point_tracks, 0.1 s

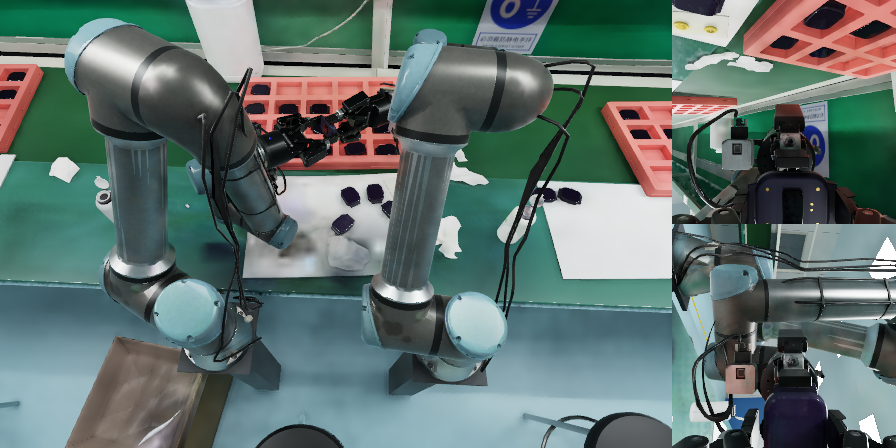R -15 -222 925, -84 41 -35, 10 -52 -85, 51. L -21 -221 921, 84 -41 36, -53 -75 39, 61. Camera 930, 0 -47 -88
0: (371.3, 112.9, 0.968)
1: (328.2, 139.4, 0.955)
2: (330.9, 117.3, 0.895)
10: (280.8, 146.4, 0.878)
11: (317.9, 117.7, 0.937)
12: (336.1, 140.8, 0.905)

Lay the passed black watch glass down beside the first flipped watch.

0: (371.2, 112.9, 0.968)
1: (328.0, 140.7, 0.959)
2: (331.1, 115.8, 0.891)
10: (280.8, 146.3, 0.878)
11: (322.3, 123.1, 0.929)
12: (331.6, 134.9, 0.913)
